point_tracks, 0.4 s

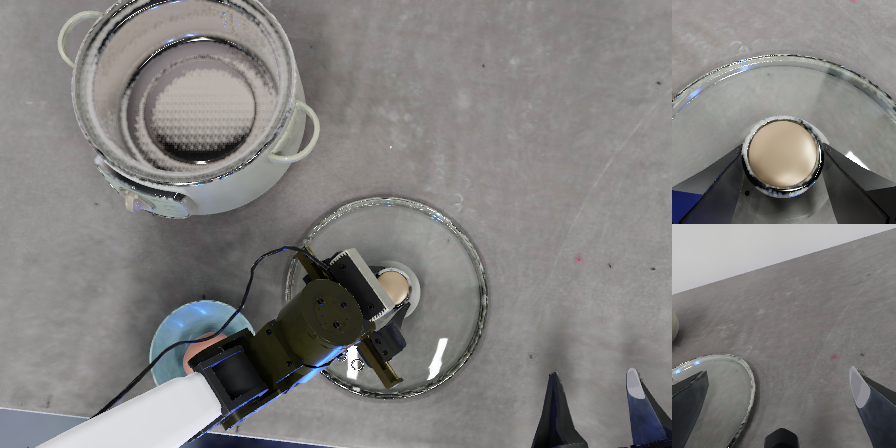R 252 156 642, -9 -89 45, 94 7 33, 88. L 58 75 732, 61 -26 74, 56 80 -18, 45. Camera 782, 0 -22 -98
0: (630.4, 518.3, 0.588)
1: (548.3, 384.4, 0.624)
2: (638.5, 383.6, 0.660)
10: (319.5, 332.8, 0.642)
11: (405.2, 315.7, 0.726)
12: (371.0, 267.1, 0.738)

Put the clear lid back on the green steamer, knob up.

10: (318.1, 326.3, 0.564)
11: (406.1, 284.7, 0.646)
12: (394.2, 268.0, 0.649)
